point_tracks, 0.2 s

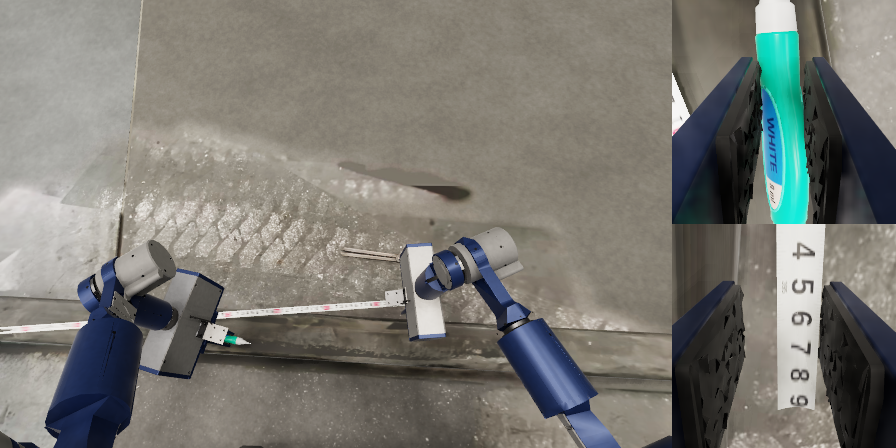R 145 163 792, 0 34 94, -6 -94 34, 23. L -213 214 735, 23 42 88, -26 90 -37, 13. Camera 910, 0 -35 -94
0: (419.3, 294.1, 0.679)
1: (408.9, 315.0, 0.785)
2: (406.2, 293.5, 0.800)
10: (187.1, 325.1, 0.629)
11: (220.0, 346.4, 0.729)
12: (226.3, 328.9, 0.741)

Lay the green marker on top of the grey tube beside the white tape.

0: (419.3, 294.1, 0.679)
1: (408.9, 314.6, 0.785)
2: (406.3, 293.9, 0.799)
10: (189.5, 327.4, 0.645)
11: (222.2, 345.0, 0.746)
12: (226.3, 334.7, 0.753)
